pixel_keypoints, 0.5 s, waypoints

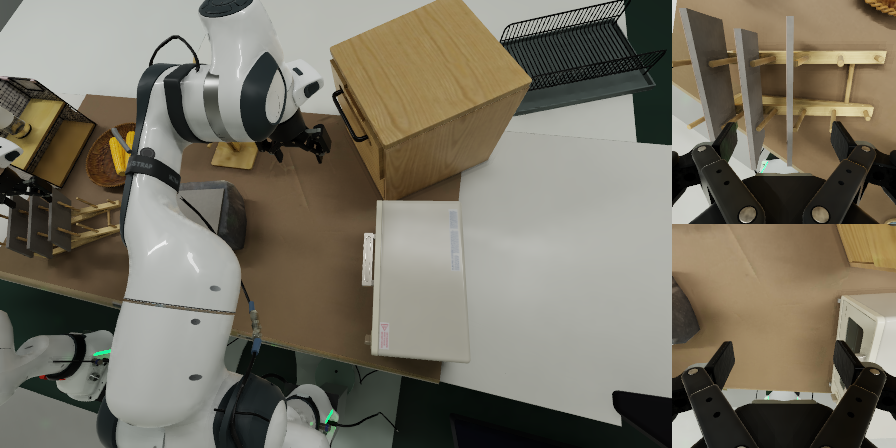R -77 -141 690, 16 36 92, 98 7 -20, 88. L -897 -61 930, -14 43 89, 94 -21 25, 88. Camera 921, -15 -34 -93

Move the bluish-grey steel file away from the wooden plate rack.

R378351647386390629424394628 L166438498222463499180475502
